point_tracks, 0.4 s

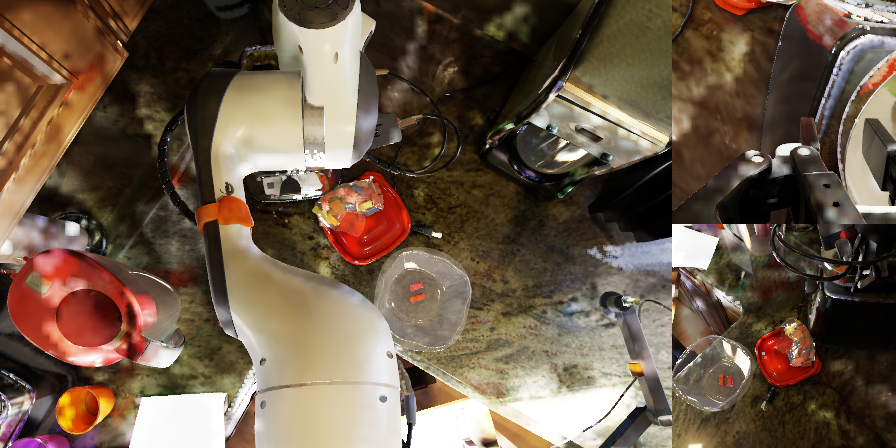R -23 -156 787, -1 14 99, -96 27 -5, 31. Camera 996, 0 -14 -99
0: (319.1, 90.9, 0.668)
1: (336.8, 117.7, 0.788)
2: (304.6, 126.3, 0.786)

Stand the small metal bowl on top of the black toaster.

0: (318.0, 89.3, 0.661)
1: (335.9, 116.6, 0.781)
2: (303.6, 125.2, 0.779)
